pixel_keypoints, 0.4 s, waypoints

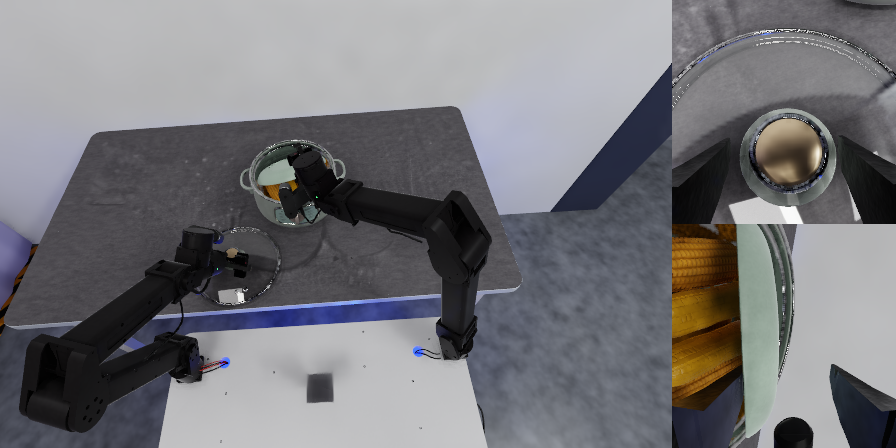R -94 -144 891, -40 -45 80, -22 -80 -56, 54. L -274 86 922, 18 -8 98, 97 18 -16, 69. Camera 860, -3 -55 -83

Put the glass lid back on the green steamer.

R484453493475461501465417513 L372565501405553504388548497
